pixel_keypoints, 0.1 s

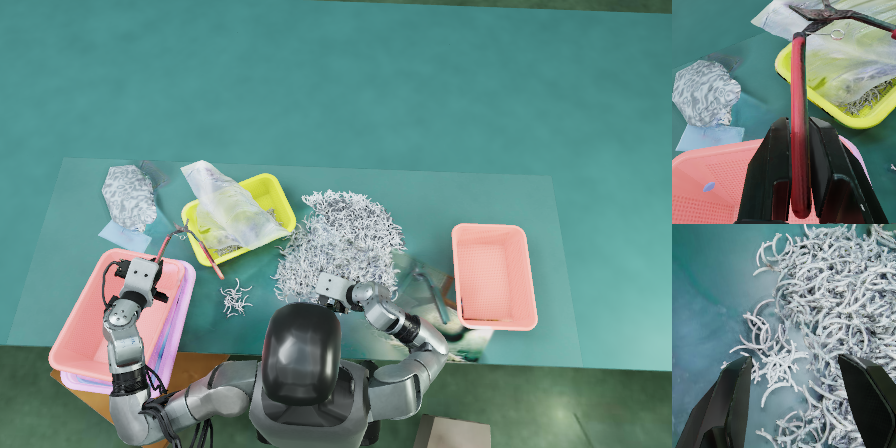R -25 173 1048, -62 11 77, 28 -89 36, 47. L -393 86 942, 10 -61 79, 92 36 17, 9. Camera 1113, 1 -37 -93

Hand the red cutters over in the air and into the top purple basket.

R516618507482641505490597508 L255631445284573459274567456
